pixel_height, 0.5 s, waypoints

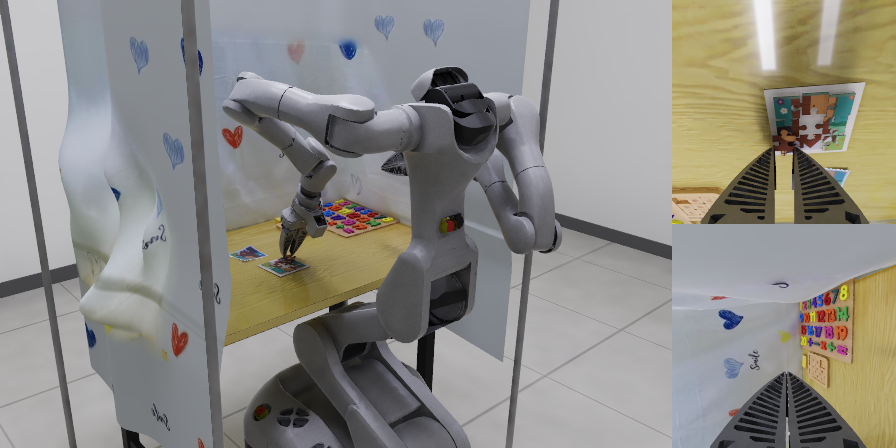R 151 553 2014, -59 37 72, 21 93 -30, 0. L -142 779 1902, -29 88 37, -79 -1 -61, 22. Camera 810, 0 34 94, 100 0 0

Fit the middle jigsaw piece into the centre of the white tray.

R386167257500500500500 L281254037500492498497
